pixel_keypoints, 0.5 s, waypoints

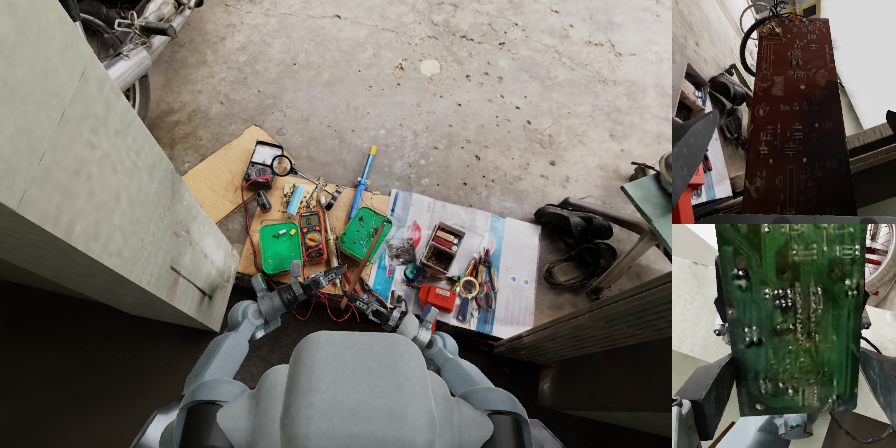R 28 188 1245, -86 -51 -3, -5 2 100, 76. L 25 114 1245, 89 -46 6, 5 -2 -100, 101. Camera 1516, -1 -36 -93

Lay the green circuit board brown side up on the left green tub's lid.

R549638500511606517509602483 L487596503530567503525562502
